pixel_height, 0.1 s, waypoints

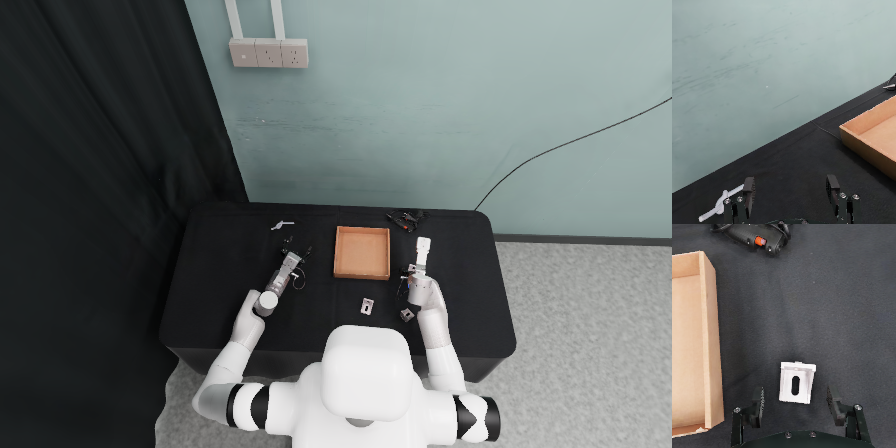R 275 1283 612, 11 78 61, 98 1 -19, 60. L -133 1247 705, 37 11 92, 87 30 -38, 70. Camera 1337, 0 84 54, 100 0 0

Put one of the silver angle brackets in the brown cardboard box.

R413271026499500499499
